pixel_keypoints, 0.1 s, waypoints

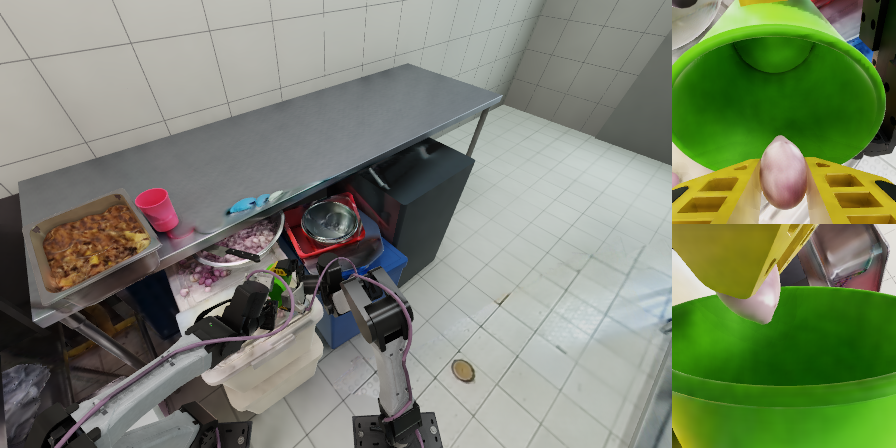R -180 180 852, -100 4 5, -5 -94 -34, 90. L -190 216 795, 10 -5 99, 99 12 -9, 21. Camera 877, 1 -70 -71

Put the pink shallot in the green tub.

R479590500440606492437576509 L416637517437613515426611513
